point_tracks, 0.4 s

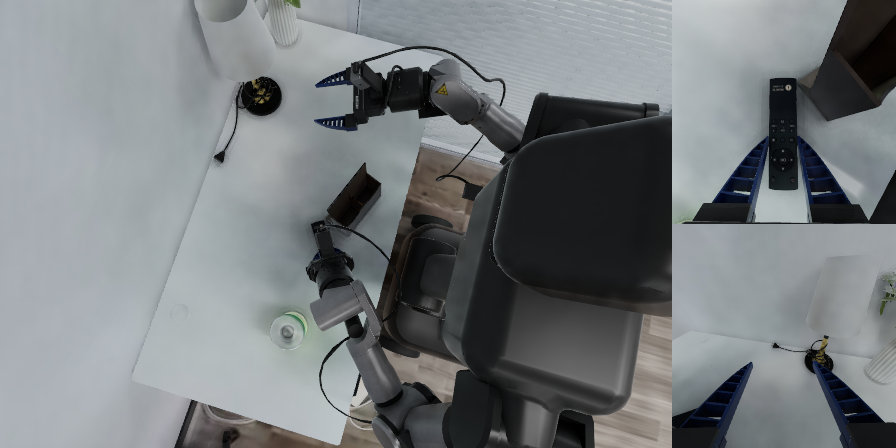R -36 -286 829, -96 4 27, 2 -98 19, 87. L -26 85 989, -14 -31 94, 96 -29 5, 40. Camera 1027, 0 -17 -99
0: (370.9, 96.9, 0.796)
1: (320.5, 124.5, 0.819)
2: (321.6, 83.3, 0.839)
10: (332.4, 272.6, 0.876)
11: (336.9, 250.9, 0.990)
12: (316.7, 257.1, 0.987)

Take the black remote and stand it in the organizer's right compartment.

0: (376.5, 120.4, 0.769)
1: (327.9, 152.2, 0.787)
2: (323.5, 118.2, 0.813)
10: (339.1, 279.5, 0.829)
11: (328.3, 248.3, 0.925)
12: (321.3, 251.2, 0.923)
